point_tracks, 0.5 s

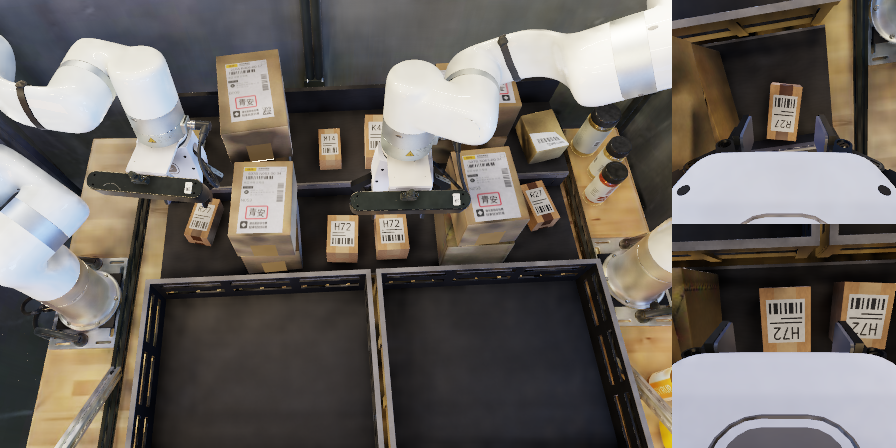R 109 -22 914, 2 59 81, -100 2 2, 79. L -270 -48 928, 0 57 82, -99 -9 6, 62. Camera 988, -2 -43 -90
0: (402.7, 166.5, 0.817)
1: (424.6, 211.4, 0.913)
2: (369.5, 212.3, 0.915)
10: (170.7, 152.4, 0.829)
11: (166.0, 195.8, 0.930)
12: (209.9, 199.7, 0.925)

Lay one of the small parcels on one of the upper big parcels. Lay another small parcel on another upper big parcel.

0: (398.3, 184.2, 0.865)
1: (419.3, 224.0, 0.962)
2: (367.4, 226.5, 0.962)
10: (183.4, 175.2, 0.891)
11: (177.1, 212.2, 0.993)
12: (217.2, 219.5, 0.985)
